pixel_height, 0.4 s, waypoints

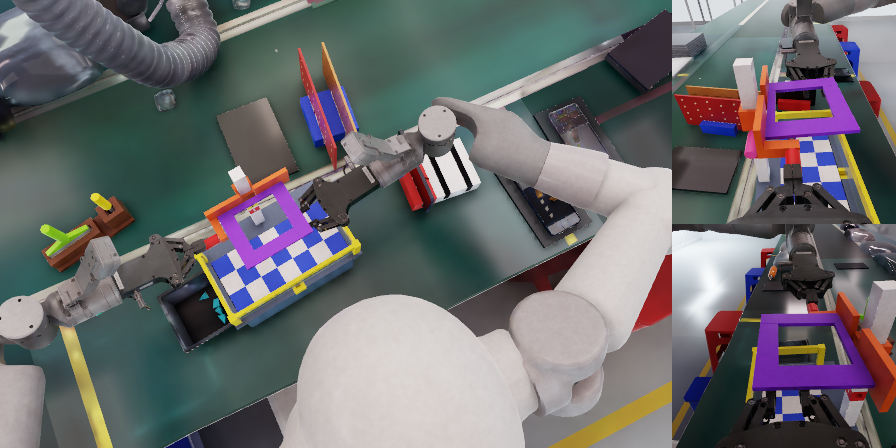R -53 803 251, -84 18 -52, -53 0 85, 21. L -219 797 204, 82 26 51, 53 -1 -85, 0. Camera 1037, 0 96 29, 100 0 0

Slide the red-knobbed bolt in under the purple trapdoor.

R304220233500500501540 L196248243500500500540
